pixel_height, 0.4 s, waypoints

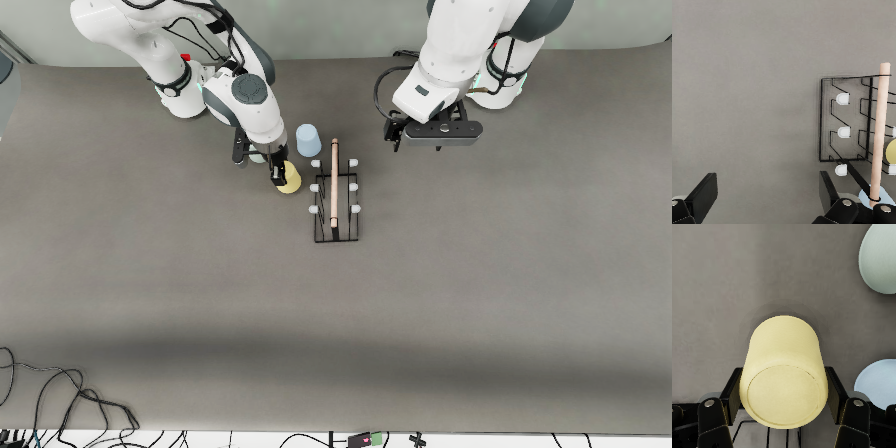R -188 858 476, 1 100 2, 1 -2 100, 67. L 145 602 386, -3 100 -2, -100 -3 -2, 85. Camera 936, -4 94 34, 100 4 0

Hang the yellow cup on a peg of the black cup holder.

R276158155498499501460 L435145330503502496499
